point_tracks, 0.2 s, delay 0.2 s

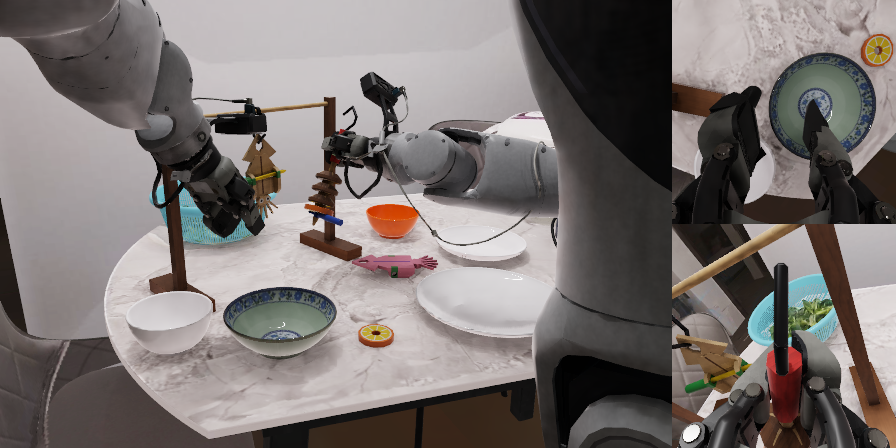R -15 -139 972, -70 -23 68, 65 21 73, 7. L -124 0 755, 36 63 69, 84 10 -53, 29. Camera 407, 0 -95 -32
0: (378.5, 154.8, 0.890)
1: (322.4, 142.7, 0.962)
2: (332.7, 147.5, 0.982)
10: (199.0, 162.0, 0.672)
11: (259.6, 225.6, 0.742)
12: (232.4, 222.1, 0.768)

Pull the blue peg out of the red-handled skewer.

0: (391.6, 164.1, 0.896)
1: (336.9, 150.4, 0.970)
2: (342.8, 156.8, 0.984)
10: (225.4, 150.9, 0.682)
11: (284.4, 207.0, 0.761)
12: (253.1, 211.7, 0.779)
